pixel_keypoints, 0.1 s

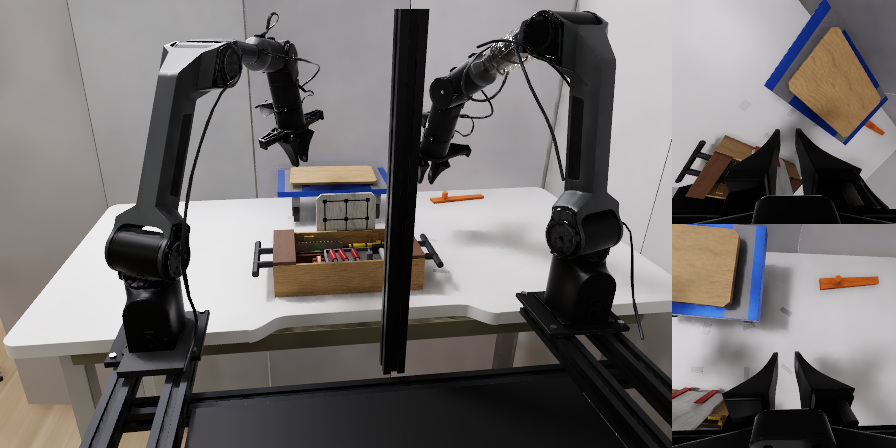R 196 -102 1097, -9 68 73, 98 -7 19, 20. L -81 -141 1077, 14 81 57, 70 -49 53, 19. Camera 475, 0 -92 -40

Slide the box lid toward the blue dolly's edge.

R587359528570423528584422525 L450333525465401528448411531
